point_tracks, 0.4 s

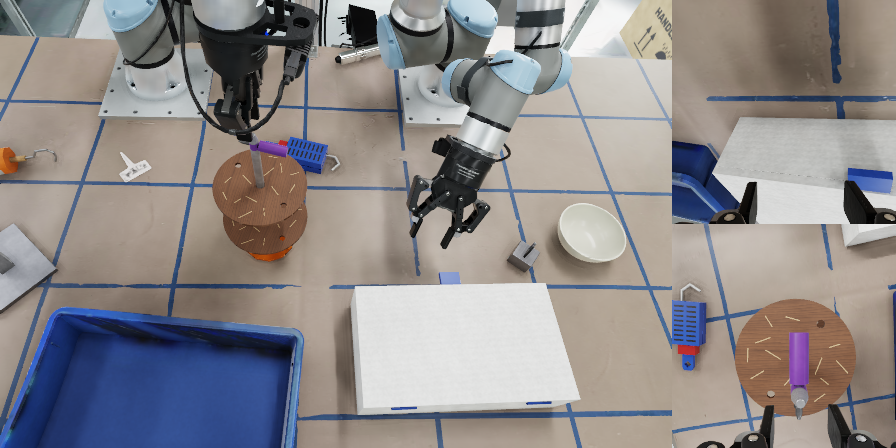R -124 -142 617, -6 50 86, -16 85 -50, 40. L 166 25 781, -37 87 34, 93 34 15, 60. Camera 813, 6 -50 -86
0: (236.3, 51.9, 0.513)
1: (253.5, 108.1, 0.632)
2: (242.4, 139.2, 0.602)
10: (460.3, 177.2, 0.741)
11: (448.9, 245.1, 0.787)
12: (408.8, 230.3, 0.775)

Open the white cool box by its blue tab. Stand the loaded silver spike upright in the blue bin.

0: (236.4, 51.9, 0.513)
1: (253.4, 108.1, 0.631)
2: (242.4, 139.2, 0.602)
10: (452.5, 177.9, 0.772)
11: (457.5, 247.2, 0.794)
12: (414.8, 238.7, 0.790)
